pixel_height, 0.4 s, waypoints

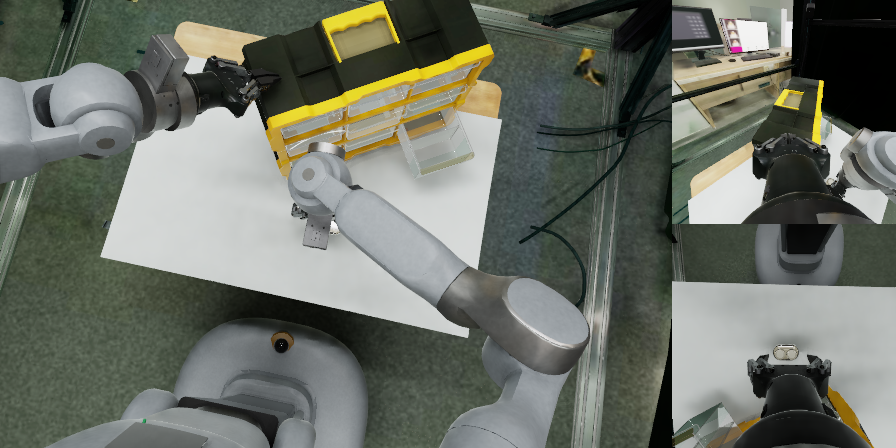R -13 977 187, 0 100 0, -98 0 18, 89. L -90 694 367, 61 63 48, 62 0 -79, 5. Camera 1014, 1 98 18, 100 -1 0

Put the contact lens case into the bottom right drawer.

R328224018500499501501 L275081313499499501499
